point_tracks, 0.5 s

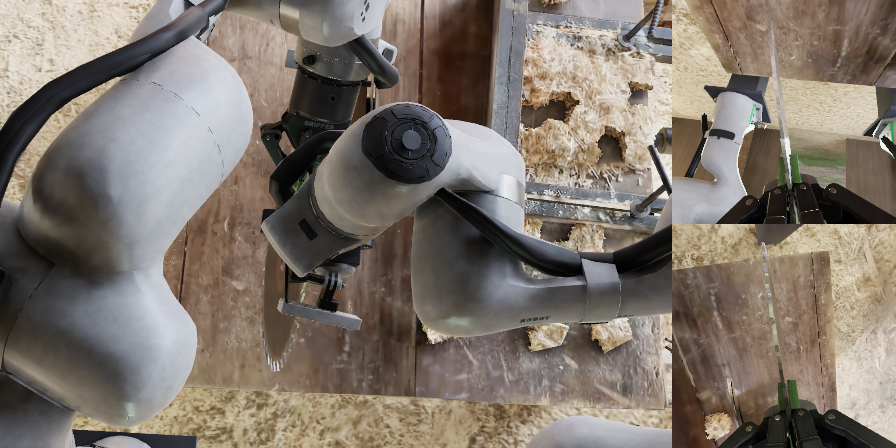R -40 24 942, -28 26 92, -96 -15 -25, 4. L -45 -37 985, -24 84 50, 96 12 26, 5. Camera 1215, 0 -28 -96
0: (330.1, 218.0, 0.831)
1: (311.8, 246.1, 0.945)
2: (292.2, 243.3, 0.939)
10: (321.9, 105.8, 0.925)
11: (309.7, 195.6, 0.988)
12: (289.7, 192.9, 0.981)

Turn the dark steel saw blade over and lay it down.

0: (330.0, 217.0, 0.830)
1: (310.1, 245.1, 0.944)
2: (293.6, 242.7, 0.939)
10: (314.6, 75.7, 0.908)
11: (330.4, 173.1, 0.980)
12: (253.3, 162.0, 0.955)
